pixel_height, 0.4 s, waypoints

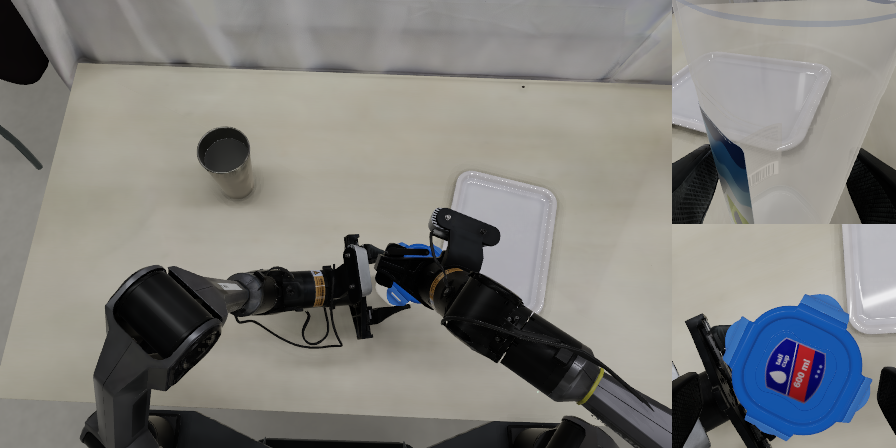R 124 688 178, -8 91 42, 93 22 -29, 98. L 100 816 194, 92 35 16, 12 12 -99, 73. Camera 912, 0 94 34, 100 0 0

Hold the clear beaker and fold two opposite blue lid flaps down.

R413284225485529520502 L381284106513504508482
